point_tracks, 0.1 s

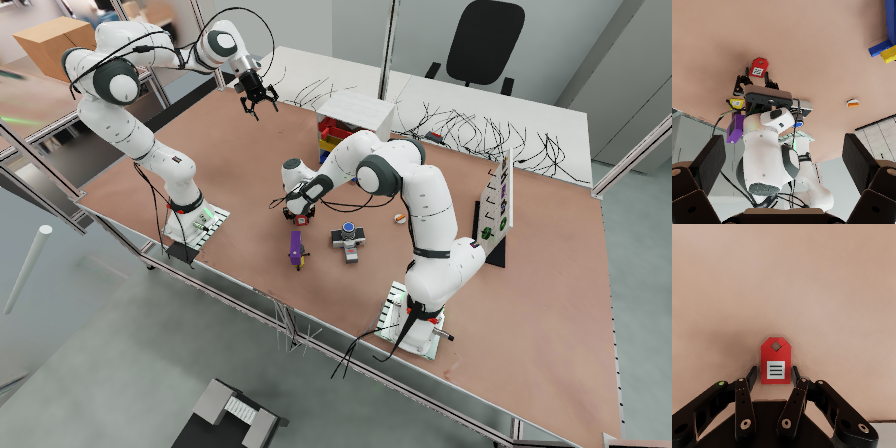R -162 -13 1324, 0 59 81, 99 -11 8, 61. L -283 -449 1190, 41 84 37, 84 -50 21, 88. Camera 1069, 0 -59 -81
0: (298.4, 204.4, 1.228)
1: (292.5, 222.1, 1.321)
2: (309.9, 220.2, 1.327)
10: (253.5, 87.5, 1.146)
11: (279.6, 111.2, 1.201)
12: (256.7, 122.0, 1.178)

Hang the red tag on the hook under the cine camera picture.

0: (298.7, 204.4, 1.226)
1: (297.1, 221.7, 1.321)
2: (305.9, 220.7, 1.324)
10: (253.5, 87.5, 1.146)
11: (279.6, 111.2, 1.201)
12: (256.7, 122.0, 1.179)
